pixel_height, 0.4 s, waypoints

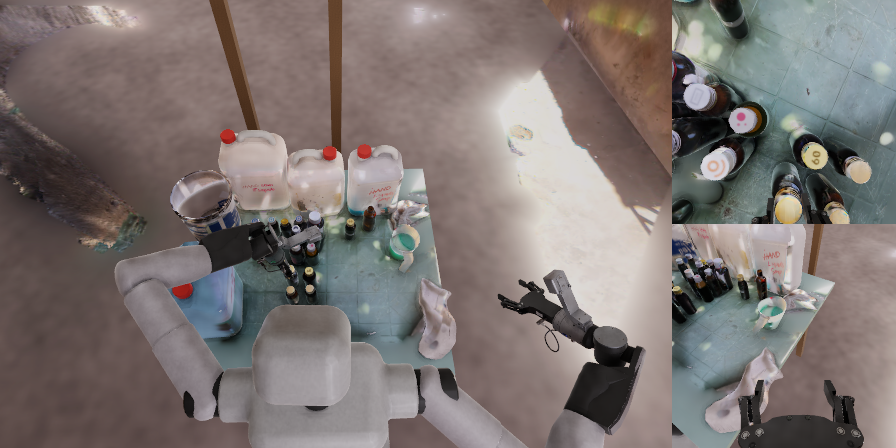R 479 998 352, -43 58 69, 85 2 52, 70. L -166 1183 491, 16 99 7, 44 0 -90, 32. Camera 1298, -1 87 49, 100 1 0

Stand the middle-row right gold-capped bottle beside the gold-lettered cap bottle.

L291273108500501500468
